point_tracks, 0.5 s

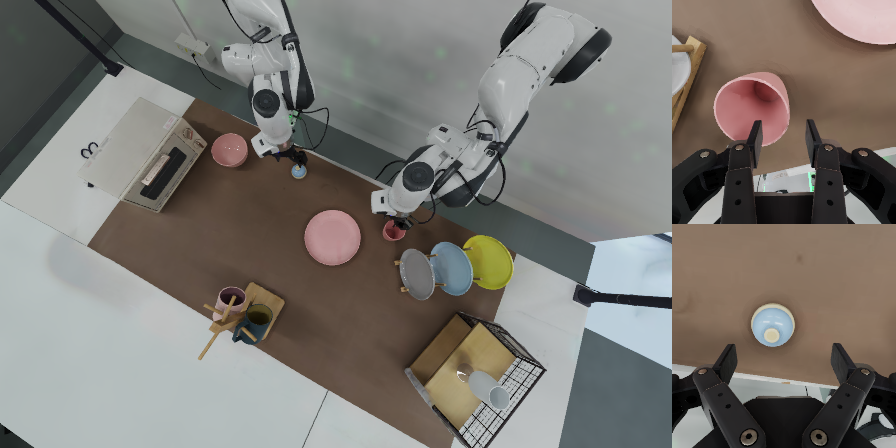R -181 -242 930, -1 20 98, -96 -29 5, 88. L 199 -13 856, 5 27 96, -69 -69 22, 42. Camera 967, 0 -22 -98
0: (283.7, 147.0, 0.812)
1: (303.0, 166.5, 0.927)
2: (277.1, 159.0, 0.932)
10: (397.5, 209.6, 0.741)
11: (384.4, 214.6, 0.863)
12: (397.1, 226.2, 0.850)

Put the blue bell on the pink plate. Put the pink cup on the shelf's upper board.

0: (290.9, 150.6, 0.852)
1: (308.9, 169.3, 0.965)
2: (284.2, 161.9, 0.973)
10: (397.5, 209.6, 0.741)
11: (384.4, 214.5, 0.863)
12: (397.1, 226.2, 0.849)
